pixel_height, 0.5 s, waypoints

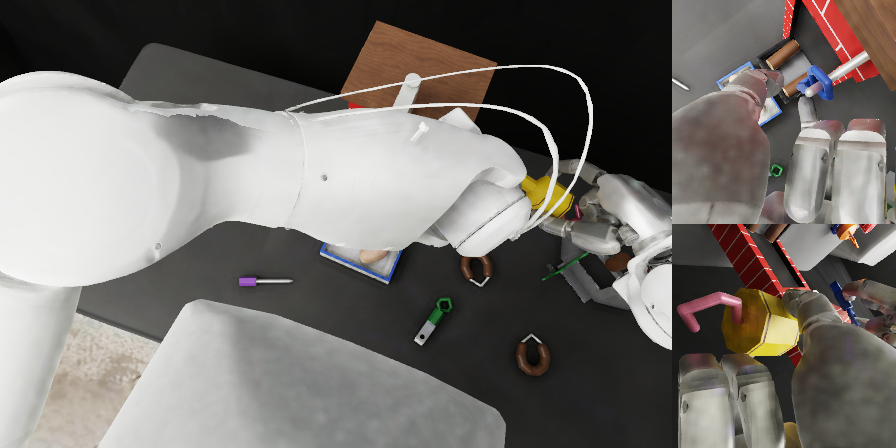R 298 622 245, -56 76 32, -45 5 -89, 44, tips -50 -72 198, -49 -125 198, -22 -77 96, -3 -81 91, 17 -87 82. L 127 596 266, -36 61 70, 86 50 0, 23, tips -41 86 193, -39 116 193, -17 82 97, 2 84 90, 22 86 82. Camera 875, 0 95 32, 100 0 0

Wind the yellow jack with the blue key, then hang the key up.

R547199253500500500456t500500500i500500500m500500500l500500500 L441188298500500500503t500501500i500499500
